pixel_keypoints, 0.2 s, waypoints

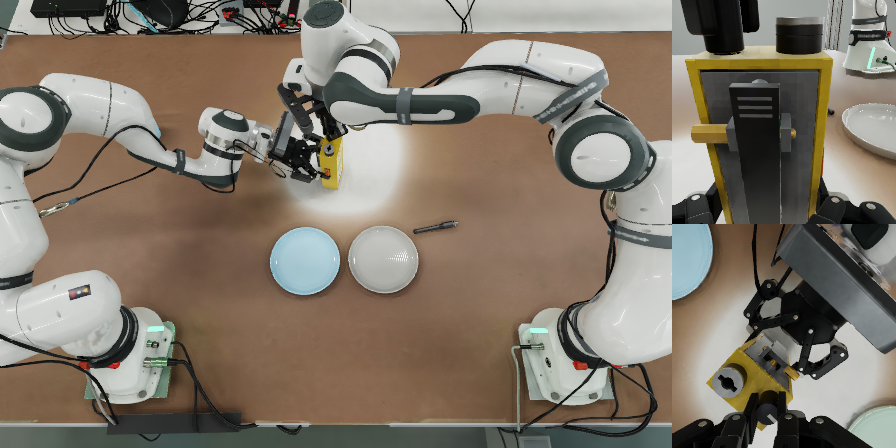R -16 -225 997, 0 37 93, -51 -80 32, 20. L -13 -162 1109, 93 31 21, -23 92 -33, 71. Camera 1055, -1 -35 -94

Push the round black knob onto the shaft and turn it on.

R495324508497374509493365503 L454404504493440512497415501
